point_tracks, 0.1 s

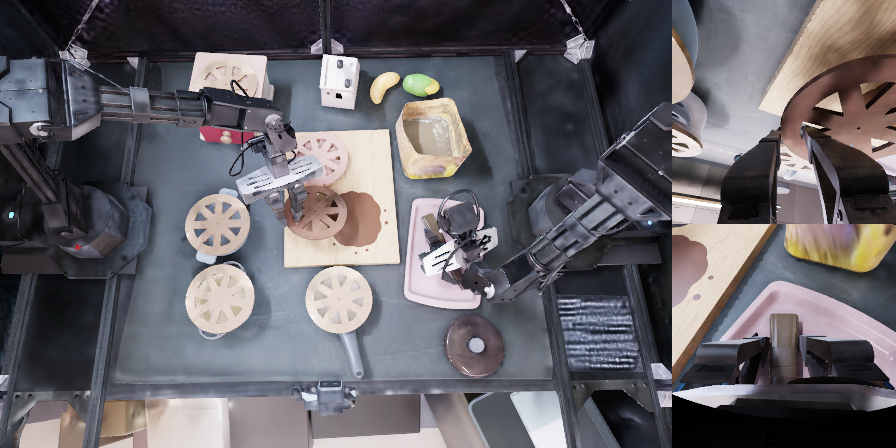R 201 10 902, -30 -47 83, 92 -38 12, 24. L -88 -9 841, 8 72 69, 88 -37 29, 17. Camera 874, -1 -32 -95
0: (466.4, 260.7, 0.802)
1: (424.8, 232.9, 0.899)
2: (444.1, 224.7, 0.904)
10: (279.6, 168.5, 0.758)
11: (298.7, 215.8, 0.847)
12: (281.1, 222.9, 0.836)

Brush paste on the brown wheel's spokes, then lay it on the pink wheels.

0: (465.9, 261.4, 0.802)
1: (429.6, 231.7, 0.901)
2: (438.3, 228.0, 0.903)
10: (278.4, 153.7, 0.747)
11: (297.3, 207.8, 0.824)
12: (288.4, 212.6, 0.816)
